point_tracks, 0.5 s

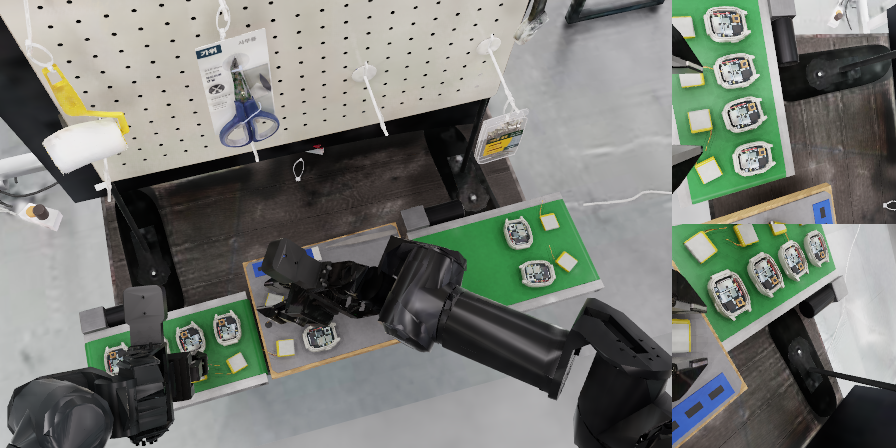R -97 116 1124, -68 14 72, 24 -88 40, 34. L -231 199 1037, -5 0 100, 99 -10 5, 56. Camera 1198, 0 -42 -91
0: (325.3, 293.8, 1.038)
1: (268.2, 315.5, 1.113)
2: (277.7, 283.4, 1.135)
10: (157.1, 382.5, 0.917)
11: (200.5, 361.0, 1.039)
12: (147.2, 366.6, 1.035)

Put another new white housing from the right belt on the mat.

0: (345.9, 277.7, 0.992)
1: (284.3, 310.8, 1.063)
2: (297.1, 262.5, 1.094)
10: (157.1, 382.5, 0.917)
11: (200.6, 360.9, 1.039)
12: (147.1, 366.5, 1.035)
